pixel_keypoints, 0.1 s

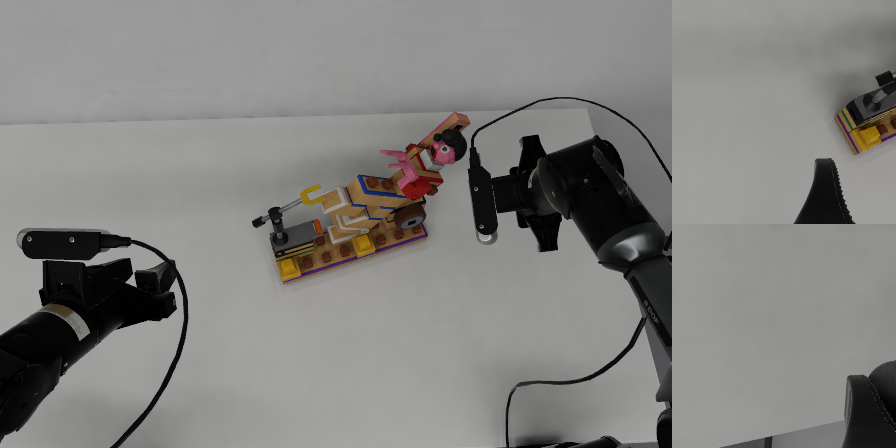R 258 -32 750, 10 7 99, -13 -99 9, 26. L -215 52 617, 24 -33 91, 97 4 -24, 50. Camera 853, 1 -43 -90

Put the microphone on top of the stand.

R703448459669480469668441465 L220689480330593469271577474
